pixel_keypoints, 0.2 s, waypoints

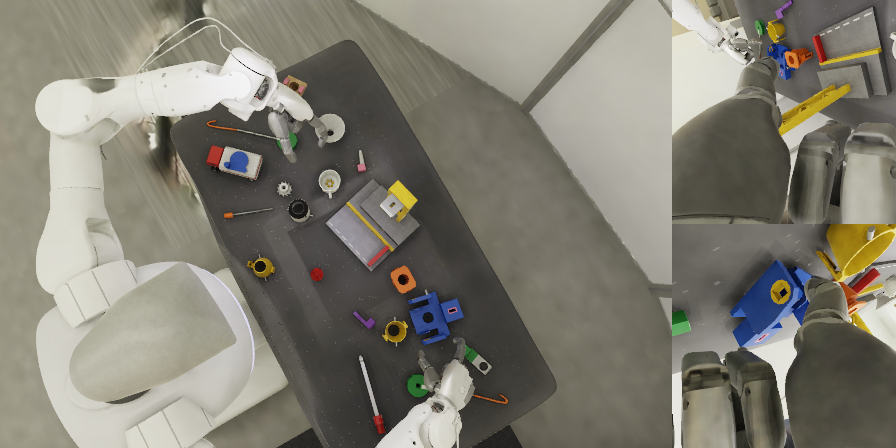R 268 333 1226, -14 -33 93, -95 30 -4, 83, tips -58 -51 198, -58 -146 197, -23 -77 97, -4 -81 91, 15 -88 82. L -76 -170 1070, 8 79 61, 68 -49 55, 71, tips -53 59 200, -53 144 199, -21 75 100, -1 76 94, 18 83 84. Camera 1322, 0 -16 -99

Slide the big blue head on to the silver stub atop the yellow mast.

R617730507620677507581696507t500500500i500500500 L460315500480379498453401502i500500500
